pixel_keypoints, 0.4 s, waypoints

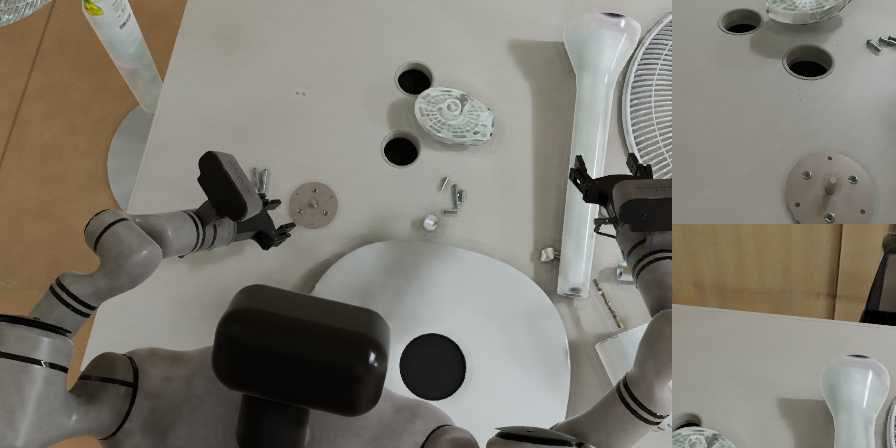R 354 -76 1091, -3 -63 78, 100 -5 0, 64. L -87 -11 1248, 52 -10 85, 53 82 -22, 37. Camera 1253, 0 -26 -97

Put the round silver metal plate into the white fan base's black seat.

L431475530486486528469444527
